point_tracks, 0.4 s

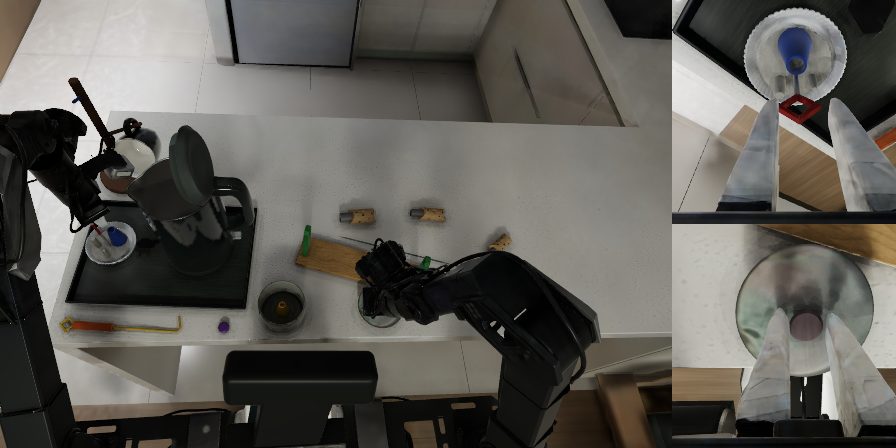R 95 157 863, -10 19 98, 99 1 11, 22. L -462 -15 823, -6 46 89, 67 68 -30, 29. Camera 871, 9 -48 -87
0: (397.4, 300.2, 0.746)
1: (372.8, 301.2, 0.861)
2: (392.9, 301.0, 0.865)
10: (67.0, 182.3, 0.716)
11: (104.4, 224.7, 0.815)
12: (91.8, 207.7, 0.830)

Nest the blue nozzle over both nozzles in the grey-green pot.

0: (397.4, 300.3, 0.746)
1: (375.9, 301.3, 0.862)
2: (390.0, 301.1, 0.865)
10: (67.4, 181.4, 0.719)
11: (104.5, 224.2, 0.817)
12: (91.8, 207.2, 0.833)
